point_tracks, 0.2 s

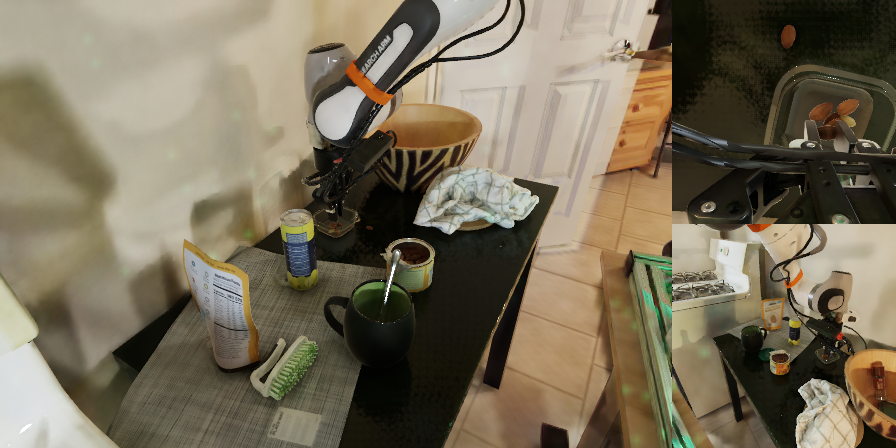R 0 -24 951, 5 82 57, -49 52 -70, 19. Camera 540, -5 -84 -55
0: (332.6, 163.6, 0.882)
1: (340.1, 208.5, 0.964)
2: (331.4, 217.4, 0.937)

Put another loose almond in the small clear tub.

0: (330.1, 165.2, 0.888)
1: (335.1, 212.9, 0.960)
2: (330.8, 217.3, 0.946)
